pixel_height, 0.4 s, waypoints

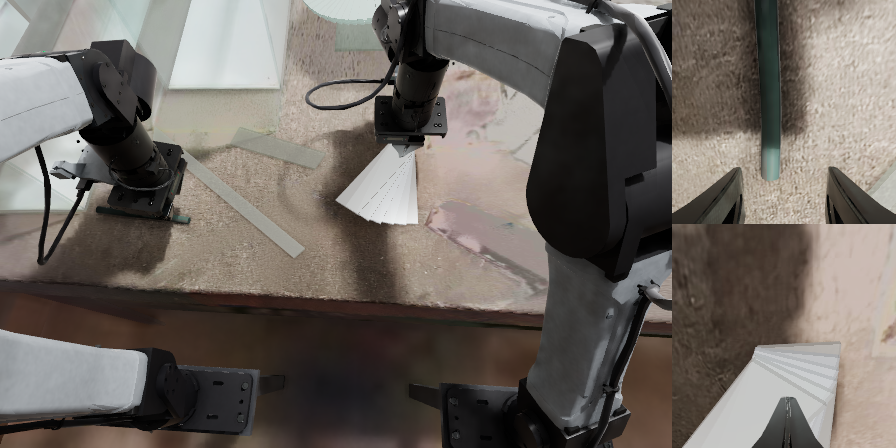R 96 491 341, 0 100 1, 100 0 -5, 0. L -271 476 239, -14 99 1, 13 1 99, 41. Camera 525, -2 92 39, 100 3 0

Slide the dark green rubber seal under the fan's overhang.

R402153029498500499500 L162208047501502502499
